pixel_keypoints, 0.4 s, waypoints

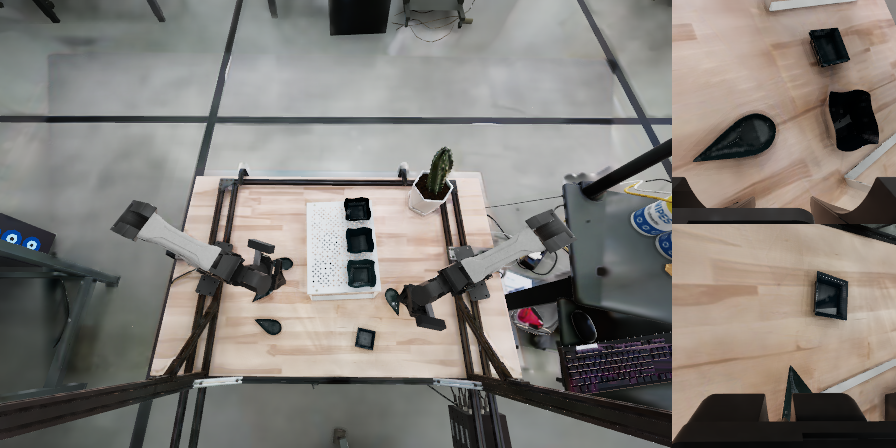R 219 253 978, -47 59 65, -88 -29 -37, 0. L -203 196 991, 49 1 87, 85 21 -48, 53. Camera 1051, 0 -39 -92

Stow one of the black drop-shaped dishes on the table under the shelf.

R576544565554573546550572542 L400605451431610473412584463
